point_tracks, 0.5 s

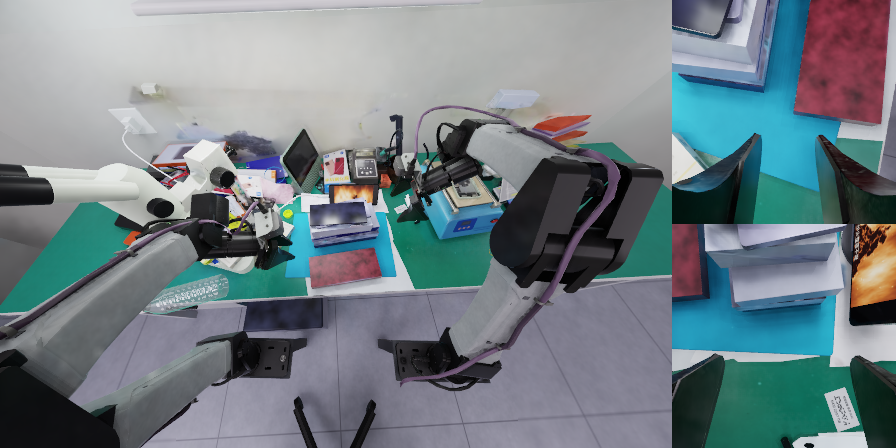R 176 -53 544, -77 36 53, -6 -86 50, 87. L -123 67 498, 85 2 53, 29 82 -50, 38. Camera 562, -3 -50 -87
0: (441.2, 186.5, 0.480)
1: (401.2, 221.5, 0.517)
2: (393.1, 191.4, 0.570)
10: (238.9, 251.7, 0.434)
11: (291.6, 259.0, 0.483)
12: (287.9, 239.8, 0.512)

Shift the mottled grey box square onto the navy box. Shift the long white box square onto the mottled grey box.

done
